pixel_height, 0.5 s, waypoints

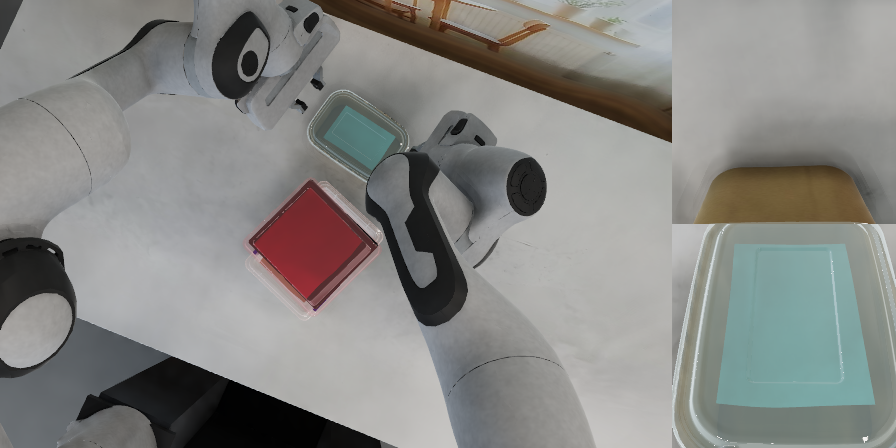R 116 871 176, -39 88 27, 57 -1 82, 38. L -50 873 299, 38 88 -28, 59 0 80, 36. Camera 973, 0 100 9, 100 0 0

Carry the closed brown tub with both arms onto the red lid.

R410165102500501499501 L309094099501499500501
